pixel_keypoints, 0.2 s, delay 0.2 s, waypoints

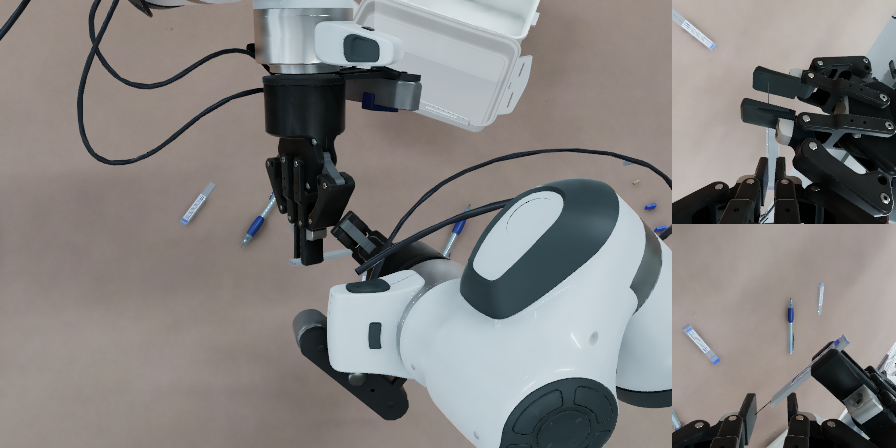R 25 17 699, -30 -28 91, -67 -63 -41, 29. L -27 25 661, 1 96 28, 51 24 -83, 10. Camera 799, 1 -43 -90

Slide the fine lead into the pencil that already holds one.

R576575502545536501518495504 L435389503466567517458555514
